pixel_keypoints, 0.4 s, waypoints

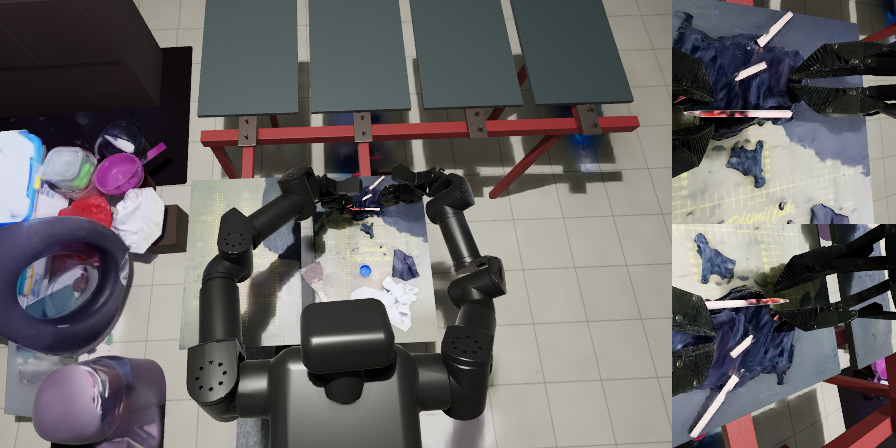R 157 -89 1361, -61 15 78, 16 -94 30, 8. L 57 -57 1363, 50 23 83, -2 97 -25, 22. Camera 1337, 1 -31 -95

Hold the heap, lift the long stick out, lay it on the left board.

R571452502545470502546455504 L499462503516481505516472501
